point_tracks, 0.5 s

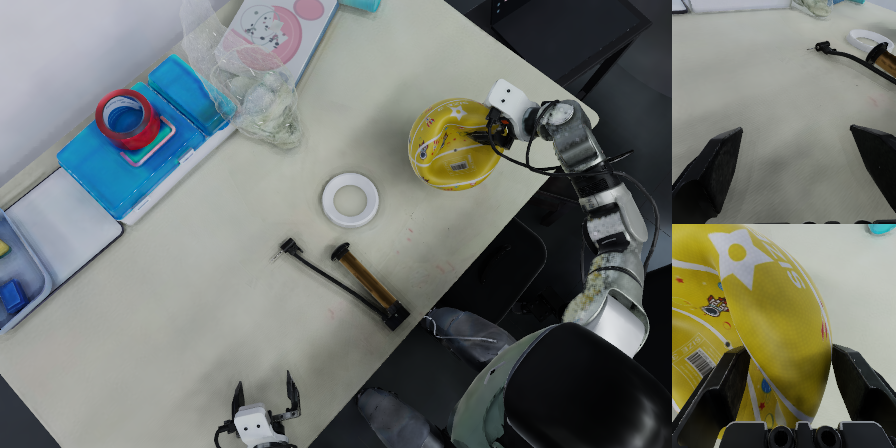R 263 -186 939, -57 -17 80, 47 -87 15, 60. L -121 272 885, -14 -74 65, 97 -25 -8, 81. Camera 977, -1 -30 -95
0: (538.5, 123.0, 0.842)
1: (470.7, 140.4, 0.933)
2: (489.7, 103.6, 0.944)
10: (269.1, 454.7, 0.806)
11: (293.9, 375.8, 0.881)
12: (237.6, 388.8, 0.889)

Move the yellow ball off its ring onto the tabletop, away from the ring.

0: (540.9, 125.9, 0.858)
1: (478.8, 132.0, 0.951)
2: (488.2, 114.3, 0.956)
